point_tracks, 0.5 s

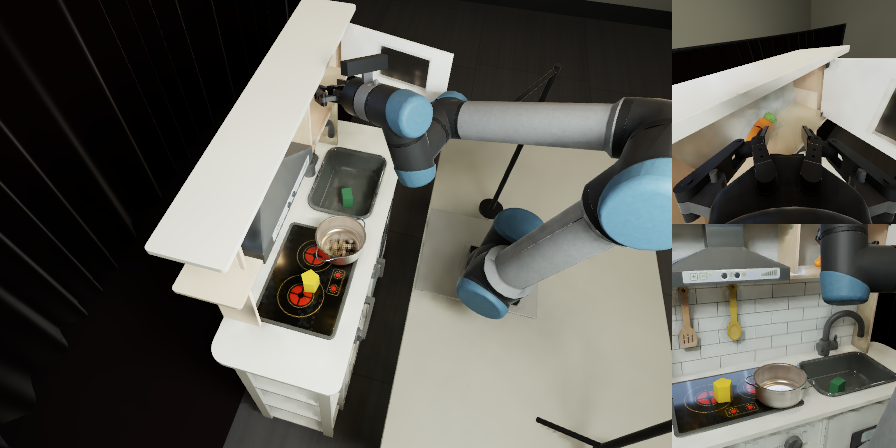R -13 -303 968, -50 -41 77, 86 -31 40, 50. Camera 927, 0 -58 -82
0: (359.6, 97.2, 0.876)
1: (316.3, 90.1, 0.954)
2: (343.9, 84.1, 0.982)

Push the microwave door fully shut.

0: (396.4, 39.6, 0.816)
1: (359.6, 61.0, 0.921)
2: (374.4, 47.7, 0.930)
